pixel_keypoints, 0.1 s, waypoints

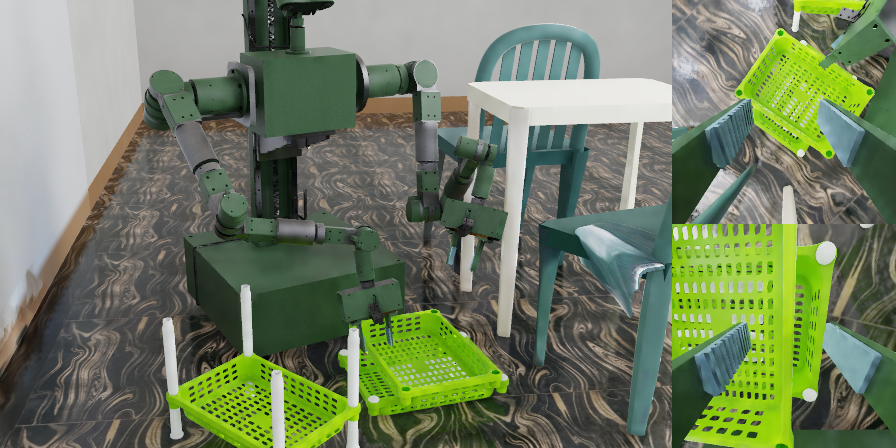R 103 302 1968, 16 97 18, -94 21 -28, 66. L 317 98 1957, -26 97 -1, -80 -21 57, 60. Camera 1111, 0 -94 -34

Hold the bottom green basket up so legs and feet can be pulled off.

R530605490552667490526681484 L637489500610551501640564499
